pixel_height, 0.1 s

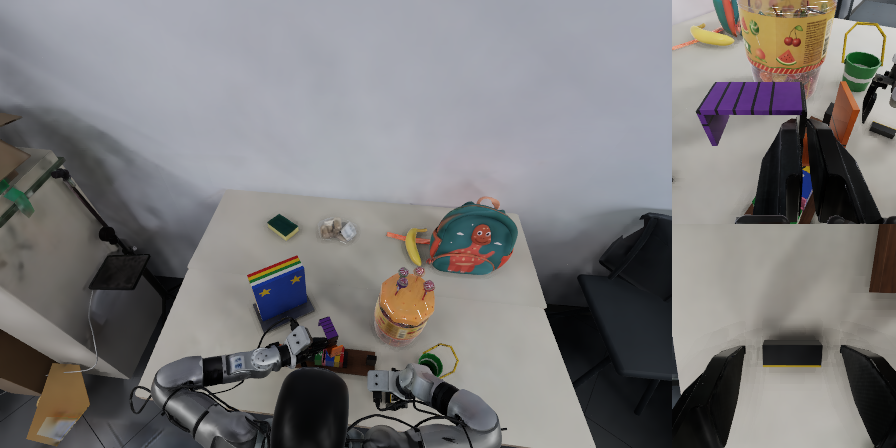R 167 1009 244, -26 96 2, 9 0 100, 57. L -5 877 334, 88 28 39, 41 -1 -91, 4. Camera 1030, 2 77 64, 100 -3 0

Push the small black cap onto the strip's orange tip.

R388395012499500499501 L326343153500500500496
